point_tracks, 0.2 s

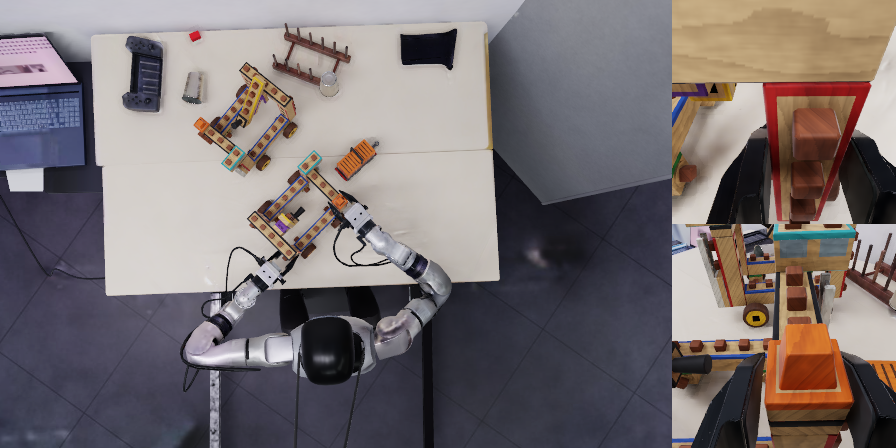R 1 -67 1327, -68 -67 29, 71 -71 4, 39. L -126 81 1379, 68 -67 29, 71 71 -3, 31. Camera 1505, 0 -5 -100
0: (367.7, 228.9, 1.292)
1: (328.7, 206.7, 1.326)
2: (344.1, 191.3, 1.328)
10: (260.0, 283.3, 1.343)
11: (297.6, 259.5, 1.378)
12: (284.7, 246.5, 1.380)

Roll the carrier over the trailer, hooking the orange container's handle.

0: (366.9, 228.9, 1.292)
1: (333.0, 201.6, 1.327)
2: (338.2, 196.4, 1.327)
10: (260.0, 283.3, 1.343)
11: (293.6, 255.5, 1.378)
12: (288.6, 250.4, 1.379)
